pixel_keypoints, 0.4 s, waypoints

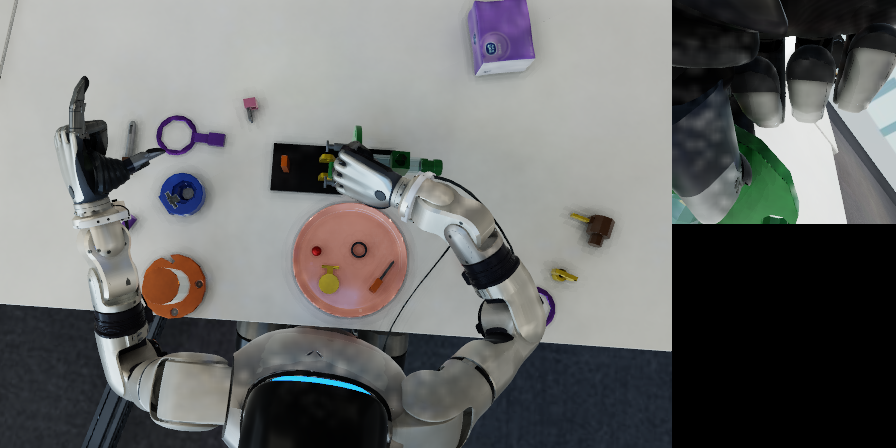R 31 -94 769, 1 -61 80, 100 8 5, 9, tips -9 -87 121, -11 -108 121, -1 -82 78, 13 -84 73, 29 -88 66. L -264 -133 651, 71 -70 5, -59 -63 -50, 86, tips 8 31 132, 5 148 130, 20 80 83, 32 82 74, 44 86 63. Camera 899, 0 -12 -99

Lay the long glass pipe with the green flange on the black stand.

R522472490510398490525401490i500500500 L219442500255294500322386500
